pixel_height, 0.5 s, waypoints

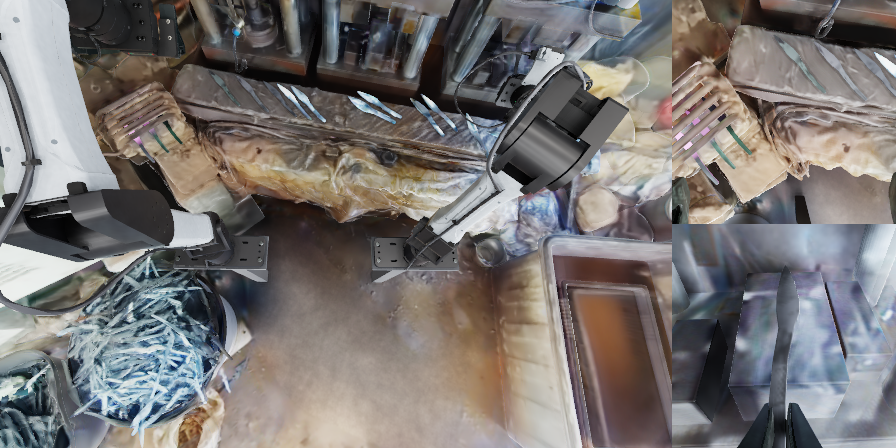R 475 583 556, 17 39 91, 98 1 -18, 8. L -282 385 408, -2 87 50, 100 1 1, 98. Camera 1216, 5 96 29, 100 -5 0

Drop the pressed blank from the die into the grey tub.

R529097669499505500492
